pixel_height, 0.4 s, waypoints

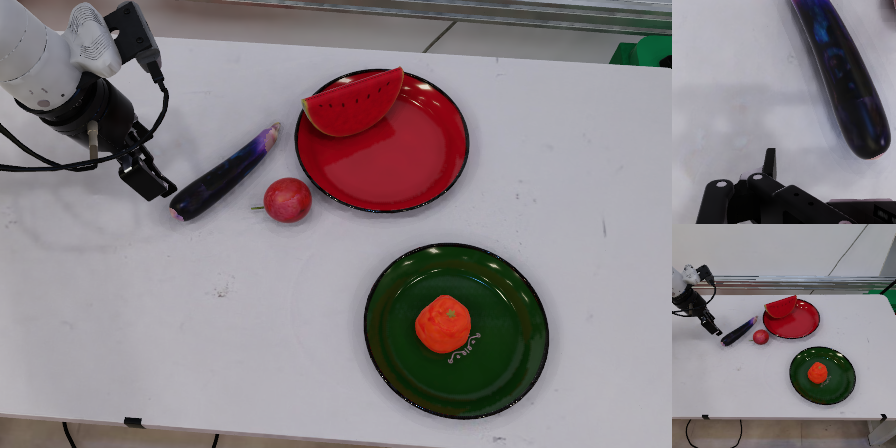R -224 736 476, 29 95 12, 44 -3 -90, 89. Camera 813, 0 88 47, 100 0 0

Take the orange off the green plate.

R207173127499500505500
